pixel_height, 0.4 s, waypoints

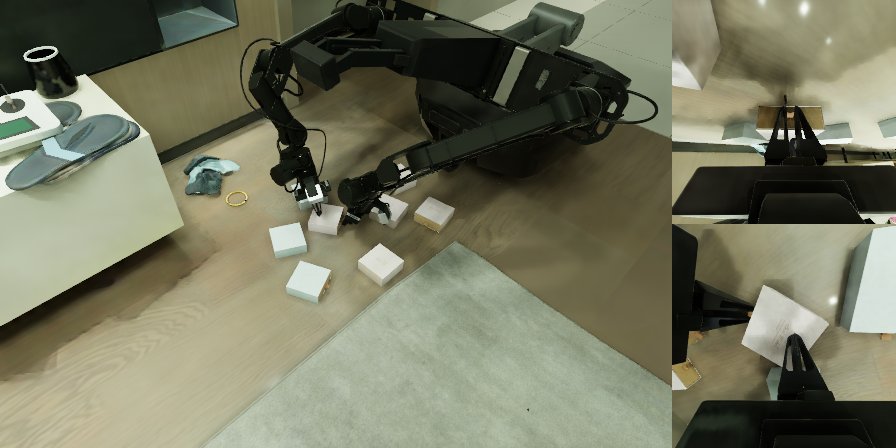R -55 898 903, 24 94 -25, -95 18 -24, 0. L 23 927 892, -41 91 11, -24 0 -97, 10. Camera 948, 0 73 69, 100 0 0

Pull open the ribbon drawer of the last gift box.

R319212043500500501500 L358223021500500500495
